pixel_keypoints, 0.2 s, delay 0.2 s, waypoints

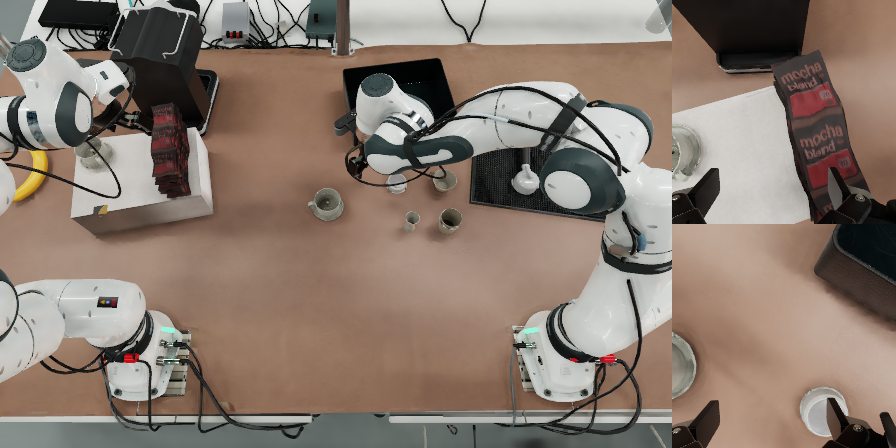R 100 -161 1257, 3 38 93, 78 -59 21, 89. L -498 -229 1082, 6 15 99, 99 12 -7, 90. Camera 1187, -1 -40 -92

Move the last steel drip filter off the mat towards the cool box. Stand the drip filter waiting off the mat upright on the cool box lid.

R555375495534428493567396496 L291327500339363499294354500
